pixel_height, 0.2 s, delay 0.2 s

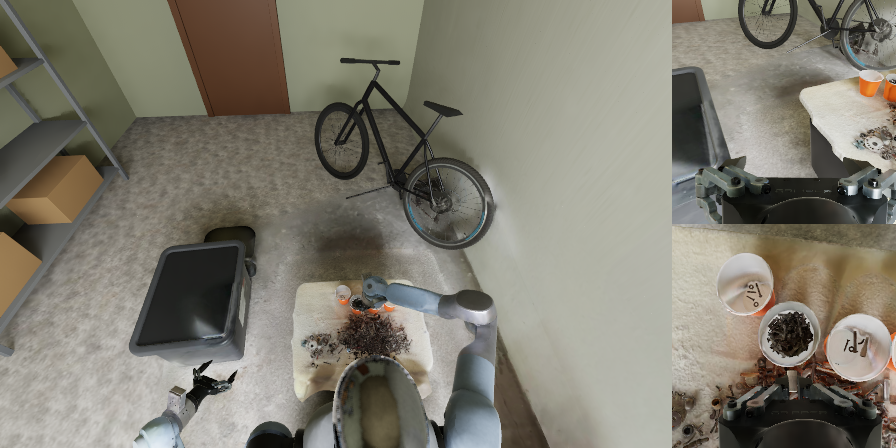R 105 1258 604, -11 98 17, 97 7 21, 10. L -413 1118 329, 26 56 79, 95 0 -32, 103. Camera 1356, -1 74 67, 100 1 0

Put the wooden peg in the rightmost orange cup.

R384299112490549497490
